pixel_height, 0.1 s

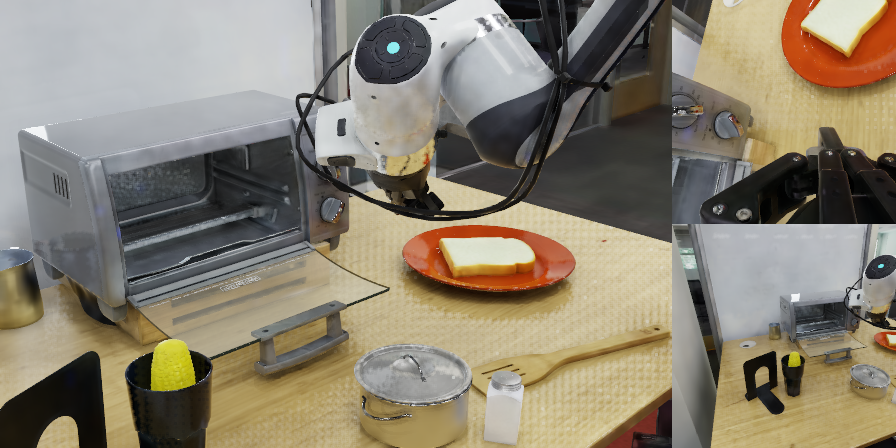R 81 352 1043, 9 67 74, 67 50 -54, 0. Camera 519, 0 34 94, 100 0 0

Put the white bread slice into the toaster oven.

R427192159482518512500
